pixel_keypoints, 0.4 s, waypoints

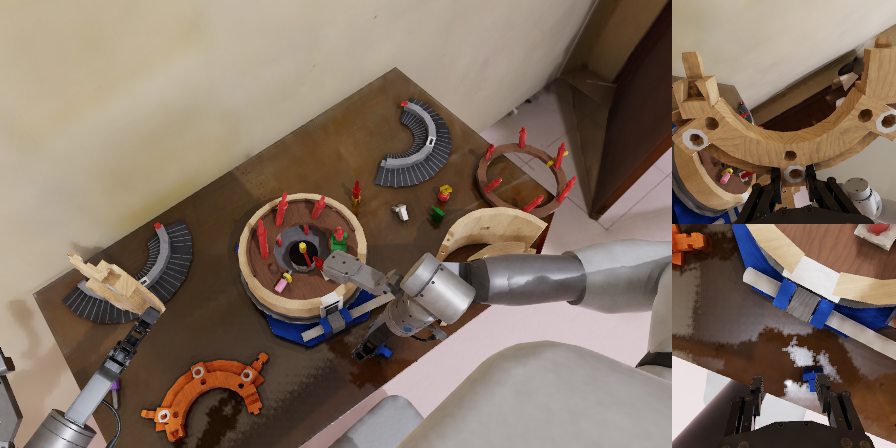R 53 200 823, -30 46 84, 56 -63 54, 50. L -240 119 616, 46 -78 43, 41 -25 -88, 22. Camera 901, 0 -48 -88

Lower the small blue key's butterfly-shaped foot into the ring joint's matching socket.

R567660523539704537556658523 L267707515336592557333603533
